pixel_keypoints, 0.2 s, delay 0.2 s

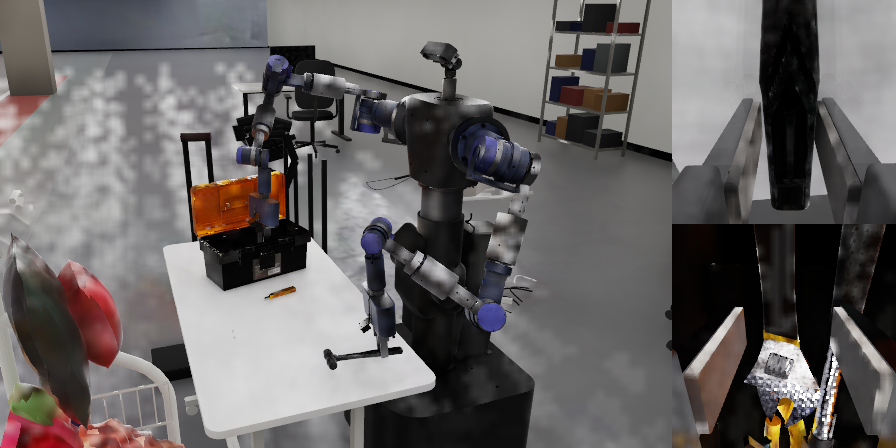R -260 69 2105, -6 96 28, -60 -26 76, 37. L 122 329 1551, 11 93 36, -24 -33 91, 23. Camera 901, 0 -94 -34

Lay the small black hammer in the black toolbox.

R428453474431505484422492486 L529589524533647514533652527
